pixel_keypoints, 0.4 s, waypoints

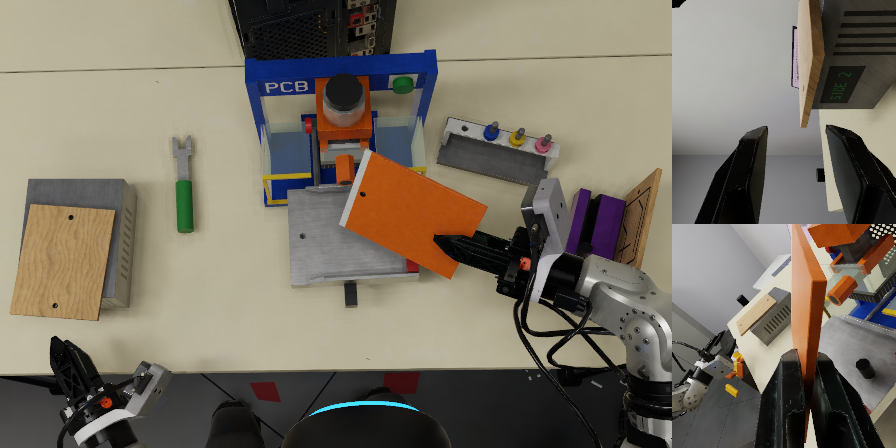R 110 15 775, -91 -31 26, 39 -53 75, 4. L -299 137 853, -52 -82 23, 1 26 96, 34. Camera 938, 0 -28 -96

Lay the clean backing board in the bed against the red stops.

R727581499607530502612514497 L295822512255684512241674518
